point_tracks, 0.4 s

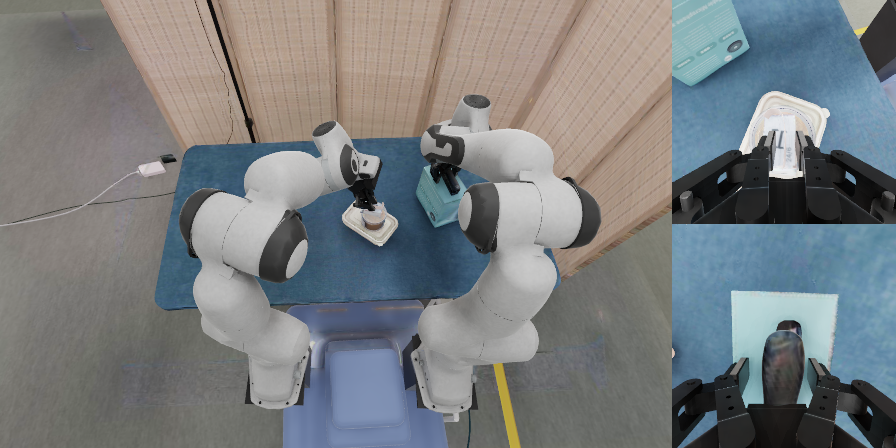R 368 -161 1224, 2 48 88, 94 -31 15, 54. L 114 -66 1161, 44 54 71, -30 84 -45, 20. Camera 1179, -2 -48 -88
0: (454.9, 153.2, 1.119)
1: (435.4, 179.5, 1.219)
2: (455.0, 173.2, 1.230)
10: (356.5, 179.6, 1.075)
11: (369.9, 208.4, 1.152)
12: (373.1, 198.2, 1.170)

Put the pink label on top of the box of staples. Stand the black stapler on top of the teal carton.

0: (460.7, 142.5, 1.075)
1: (436.8, 171.7, 1.174)
2: (463.9, 163.2, 1.187)
10: (355.9, 172.2, 1.043)
11: (369.4, 203.2, 1.118)
12: (373.3, 191.1, 1.139)
